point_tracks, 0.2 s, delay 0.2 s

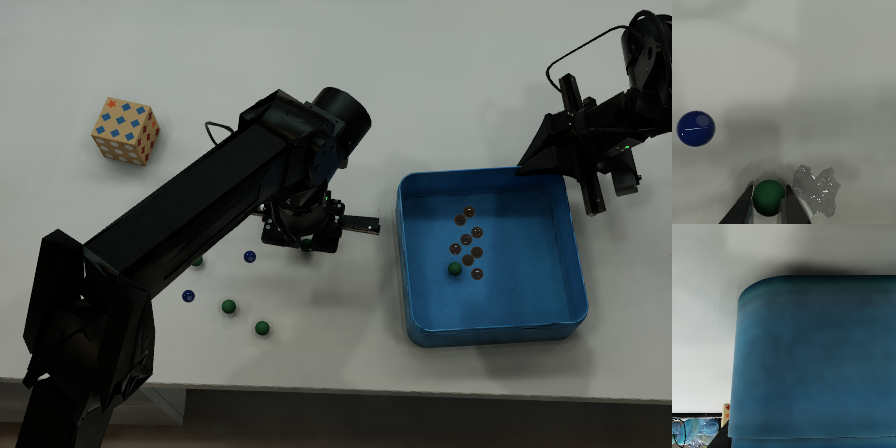R 217 -64 916, -64 35 68, 5 91 -41, 3. L -35 24 927, 2 42 91, 98 15 -9, 15. Camera 872, -2 -40 -91
0: (616.2, 123.1, 0.835)
1: (522.8, 159.7, 0.921)
2: (525.8, 177.0, 0.912)
10: (300.2, 198.4, 0.818)
11: (320.7, 246.7, 0.926)
12: (291.3, 242.0, 0.929)

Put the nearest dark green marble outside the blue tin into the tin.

0: (616.2, 123.0, 0.835)
1: (522.9, 160.5, 0.921)
2: (525.6, 175.9, 0.912)
10: (312.5, 185.8, 0.780)
11: (326.7, 235.0, 0.889)
12: (309.1, 232.3, 0.891)
